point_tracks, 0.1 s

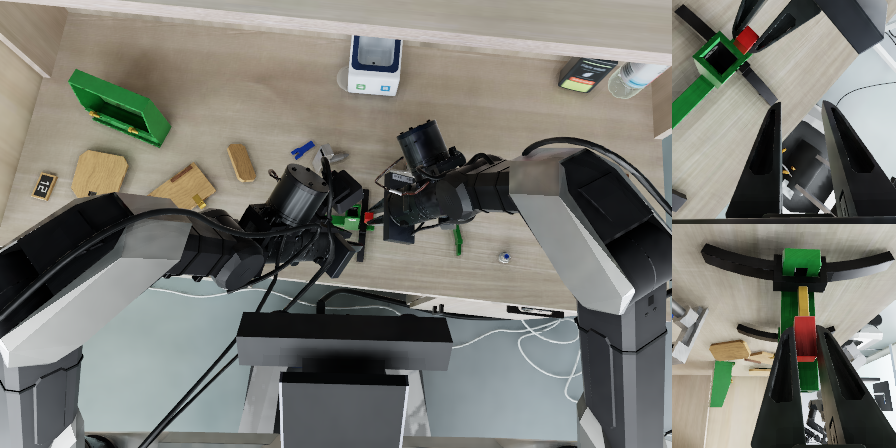R 62 -11 781, -51 17 85, -4 97 -22, 12. L 24 25 712, 63 3 78, 60 62 -51, 22. Camera 830, 0 -23 -97
0: (421.0, 201.9, 0.679)
1: (373.5, 208.0, 0.784)
2: (373.0, 226.5, 0.777)
10: (296.4, 240.1, 0.619)
11: (360.3, 249.4, 0.702)
12: (343.3, 231.8, 0.723)

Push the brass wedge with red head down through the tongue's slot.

0: (421.9, 202.5, 0.682)
1: (374.5, 211.7, 0.786)
2: (374.1, 223.4, 0.781)
10: (296.3, 240.0, 0.619)
11: (360.4, 249.5, 0.702)
12: (343.1, 231.6, 0.723)
